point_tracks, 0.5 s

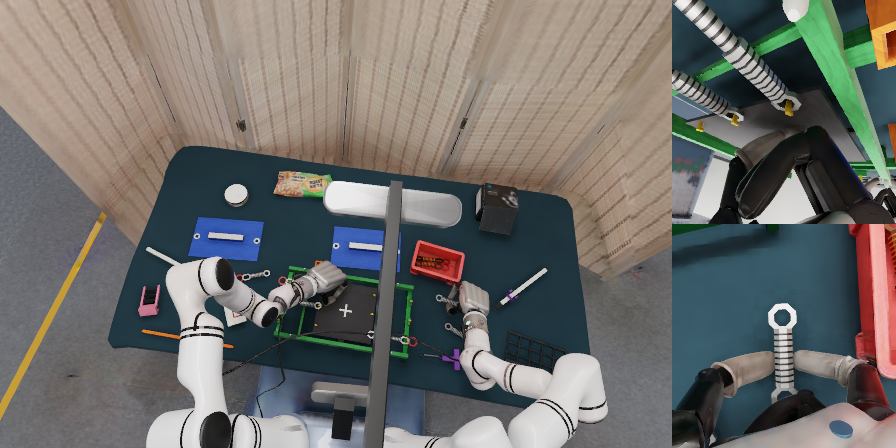R 332 228 1207, -34 33 88, 37 -81 45, 12, tips 14 97 113, 4 114 148, -8 77 94, -25 82 78, -43 75 77. L -4 215 1181, 36 80 48, 66 -58 48, 0, tips 13 98 104, 43 105 136, 34 76 79, 51 74 70, 61 80 51. Camera 1205, 2 -46 -89
0: (475.5, 294.7, 1.101)
1: (448.0, 306.9, 1.200)
2: (450.8, 297.0, 1.214)
3: (0.014, 0.097, 0.113)
4: (0.004, 0.114, 0.148)
5: (-0.008, 0.077, 0.094)
6: (-0.025, 0.082, 0.078)
7: (-0.043, 0.075, 0.077)
10: (318.6, 267.6, 1.123)
11: (336.8, 296.6, 1.186)
12: (332.1, 301.4, 1.176)
13: (0.013, 0.098, 0.104)
14: (0.043, 0.105, 0.136)
15: (0.034, 0.076, 0.079)
16: (0.051, 0.074, 0.070)
17: (0.061, 0.080, 0.051)

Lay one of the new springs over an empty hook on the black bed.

0: (475.7, 293.6, 1.094)
1: (448.6, 303.9, 1.196)
2: (450.3, 297.7, 1.205)
10: (318.7, 267.6, 1.124)
11: (336.8, 296.7, 1.186)
12: (332.2, 301.3, 1.177)
13: (0.014, 0.098, 0.105)
14: (0.043, 0.104, 0.136)
